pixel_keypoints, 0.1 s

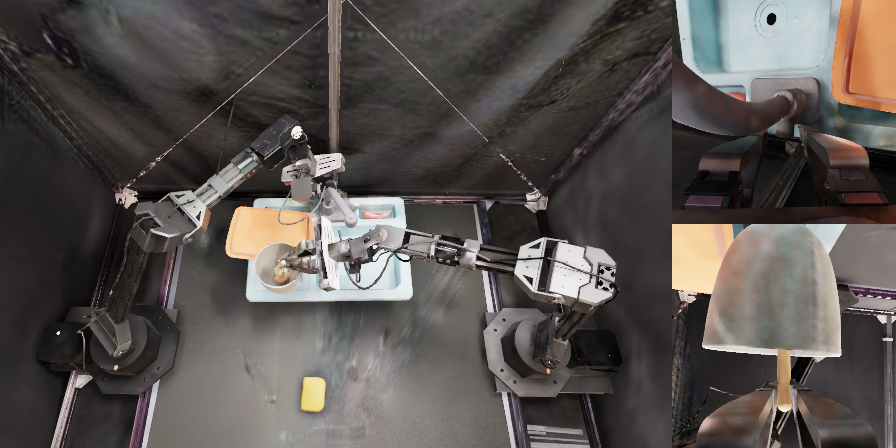R -108 82 869, -90 26 35, 12 92 -38, 8. L -19 -75 1035, 36 55 75, -93 18 32, 28. Camera 1055, 1 -44 -90

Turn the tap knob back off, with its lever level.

R500539504449554503449567506 L473408500485458499501452501
